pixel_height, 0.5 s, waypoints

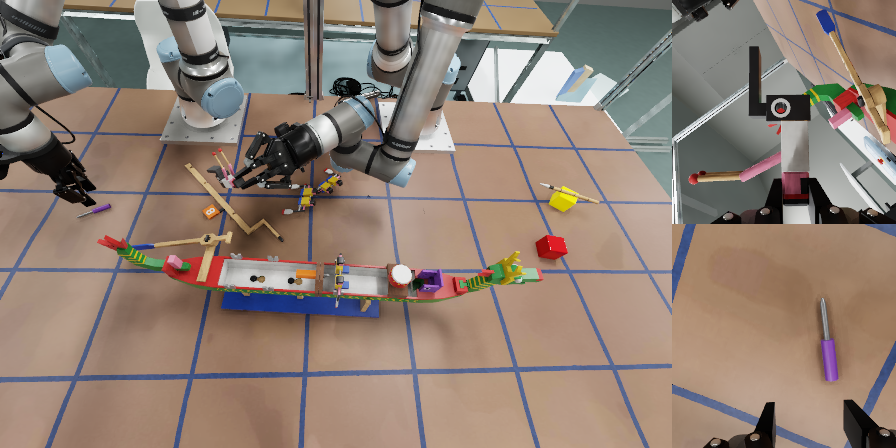R -583 617 416, 3 100 -6, -41 7 91, 48. L -161 458 359, -79 8 -61, 40 82 -41, 18. Camera 706, 6 86 50, 100 -6 0

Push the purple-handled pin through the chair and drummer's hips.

R086195070507488503499 L242180248500500500482
